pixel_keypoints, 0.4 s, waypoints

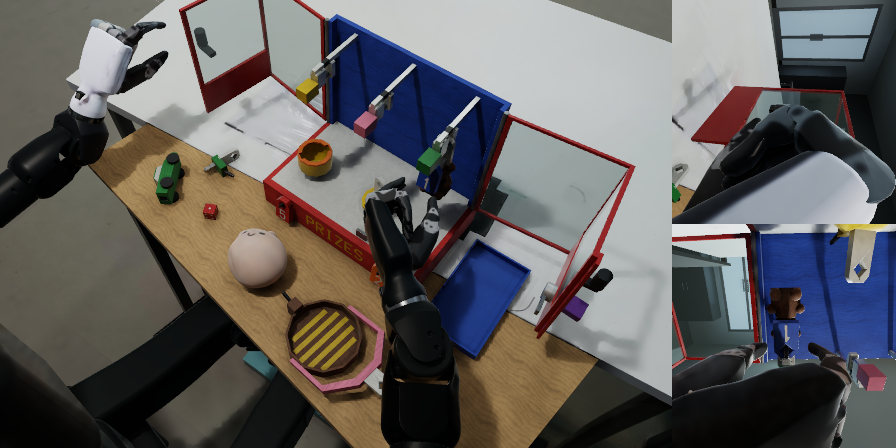R 112 -41 774, 62 -60 50, -78 -54 33, 43, tips -22 102 165, -25 163 181, -27 98 112, -47 103 114, -63 103 107. L -287 -299 933, 89 -25 37, 15 -60 -79, 47, tips 48 103 159, 50 172 163, 42 111 102, 62 113 95, 78 117 89. Camera 821, 0 -54 -84

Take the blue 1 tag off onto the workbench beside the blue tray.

R541517520611457518570420520t500500500i500500500l500500500 L251246500326201497329257503t500501500i500500500
